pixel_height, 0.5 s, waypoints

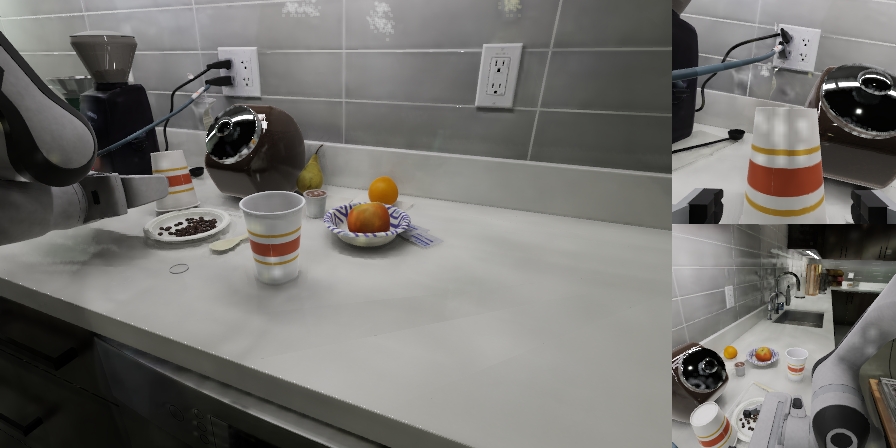R -361 219 679, 35 14 93, 93 -16 -33, 73. Camera 296, 0 41 91, 100 0 0

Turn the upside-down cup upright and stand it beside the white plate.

R165176078501500500505
